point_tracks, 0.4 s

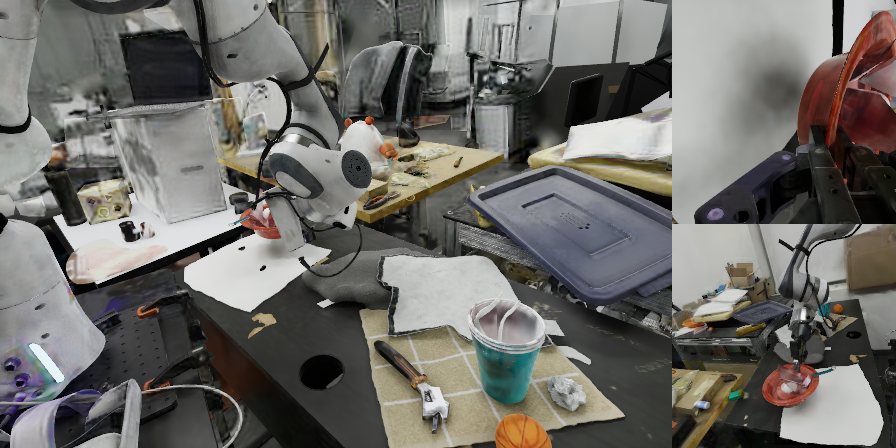R -119 5 940, -46 30 84, -42 -90 9, 11. Camera 480, -9 -90 -43
0: (307.2, 210.5, 0.839)
1: (290.9, 231.8, 0.938)
2: (285.8, 220.4, 0.941)

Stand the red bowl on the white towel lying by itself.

0: (285.7, 229.1, 0.777)
1: (268.7, 248.2, 0.875)
2: (264.8, 240.4, 0.876)
